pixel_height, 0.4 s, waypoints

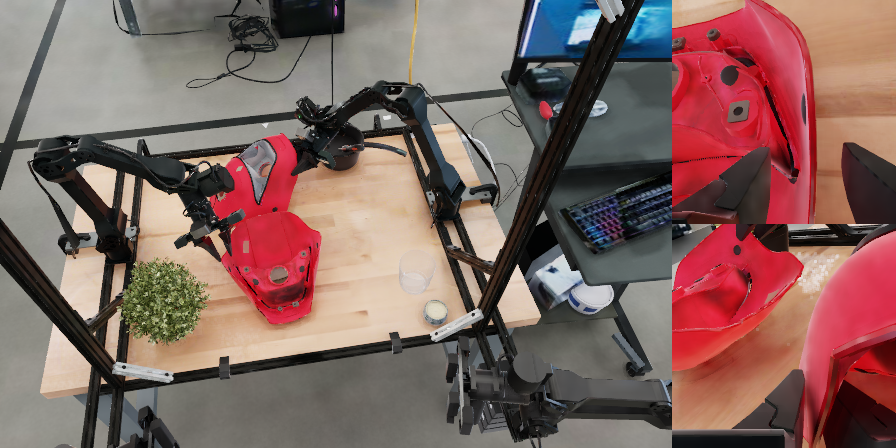R -123 1059 1021, -58 22 -79, -75 25 62, 5. L -280 1057 735, 42 72 -55, -91 33 -25, 26. Camera 1172, 0 79 62, 100 0 0

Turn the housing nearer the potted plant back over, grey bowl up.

R293172113500500500495 L228263100499499500499
